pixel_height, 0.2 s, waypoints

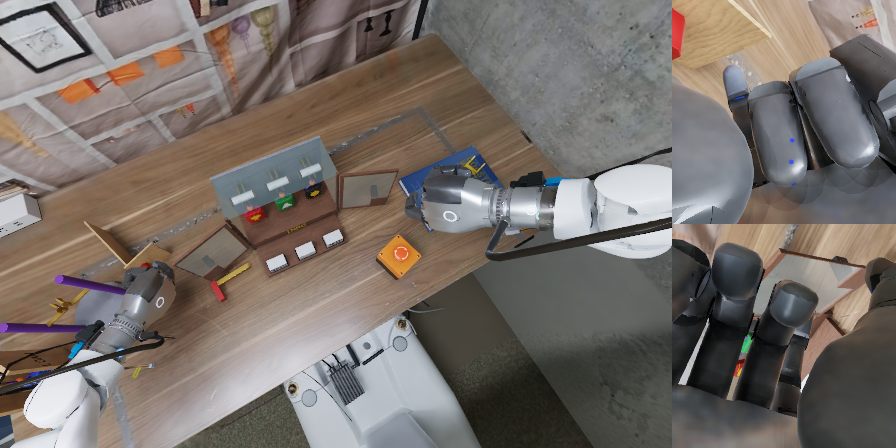R 179 523 245, 1 67 74, 100 1 -1, 41, tips -53 -133 240, -50 -187 240, -11 -127 172, 11 -127 167, 23 -134 139. L -428 686 120, -73 34 59, 63 0 78, 47, tips -76 137 221, -77 197 222, -32 148 128, -13 151 125, 2 166 111. Camera 776, 0 94 33, 100 0 0

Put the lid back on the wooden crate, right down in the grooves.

R431193254500500500502t500500500i500500500 L144275087500500500499
